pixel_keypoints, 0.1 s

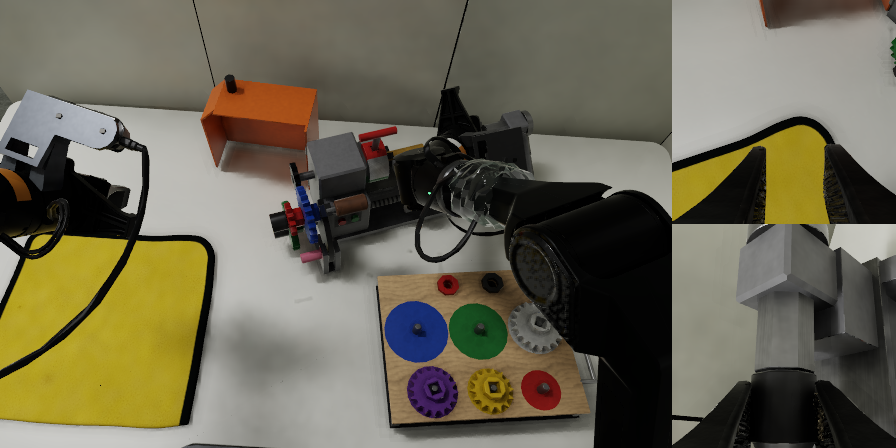R 209 -132 769, 50 -35 79, 23 94 27, 26. L -247 -34 557, 22 -13 97, 93 33 -17, 22. Camera 708, 0 -51 -86

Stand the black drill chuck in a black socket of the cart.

R608401497632362503635381494 L183477521284479521255465519
